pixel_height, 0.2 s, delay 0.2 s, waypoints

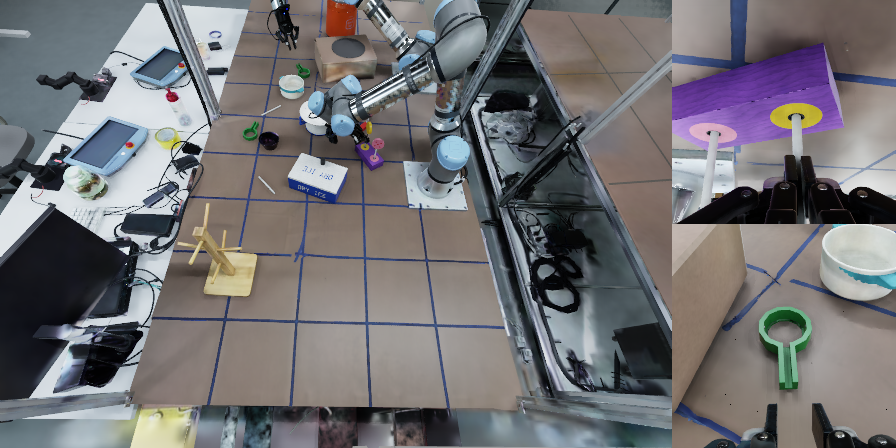R -191 937 1599, 34 70 -63, -88 1 -47, 27. L 183 933 928, 70 70 12, -17 -1 99, 7. Camera 1014, 5 88 47, 100 -5 0

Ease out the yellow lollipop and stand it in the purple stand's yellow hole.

R292047077500500500499 L366140077500500500493
